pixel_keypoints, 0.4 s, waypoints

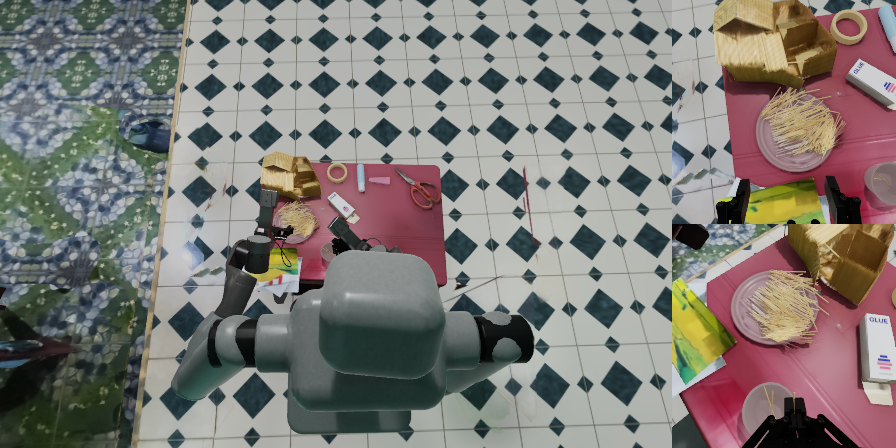R -3 58 1289, -53 -18 83, 65 -72 26, 1. L -186 9 1218, 8 -26 96, 99 14 -4, 70. Camera 1344, 0 -32 -95

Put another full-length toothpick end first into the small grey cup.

R511548519490535515492531513
